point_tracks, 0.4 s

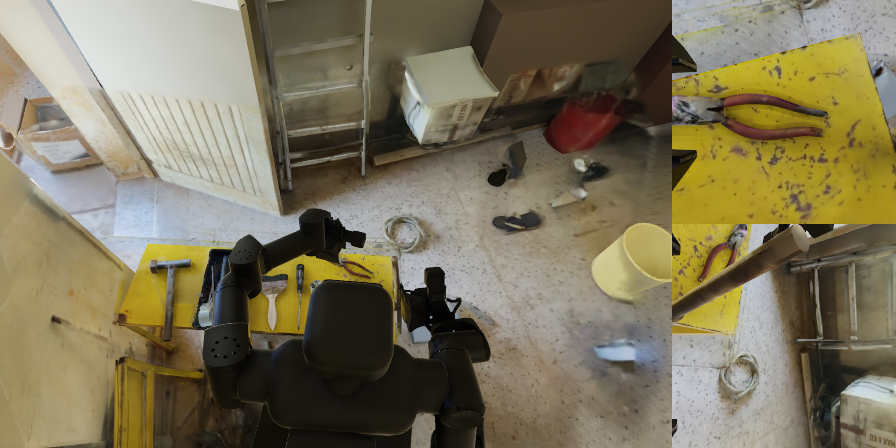R 257 186 1171, -9 -37 93, 99 -8 6, 105. L 13 117 1403, 24 54 81, -34 83 -45, 59. Camera 1332, 1 -53 -85
0: (429.1, 303.9, 1.059)
1: (397.6, 284.4, 1.167)
2: (436.0, 280.7, 1.174)
10: (331.7, 238.7, 1.306)
11: (335.8, 263.6, 1.386)
12: (342.9, 245.7, 1.421)

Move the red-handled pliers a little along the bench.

10: (331.9, 239.7, 1.315)
11: (335.9, 264.4, 1.395)
12: (342.9, 246.7, 1.430)
